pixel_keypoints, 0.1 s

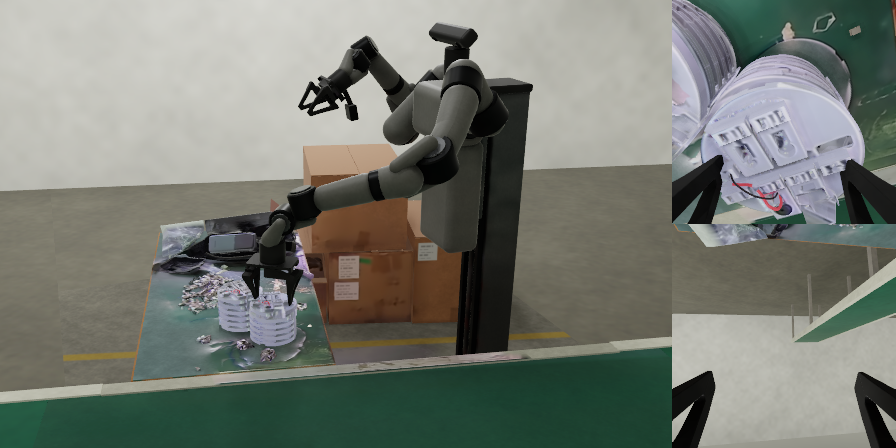R -76 -306 2086, -76 65 -4, 30 30 -91, 89. L -139 164 1739, -1 94 34, 97 9 -23, 75. Camera 850, 0 -94 -34

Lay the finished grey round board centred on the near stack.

L437535500450613503425607498
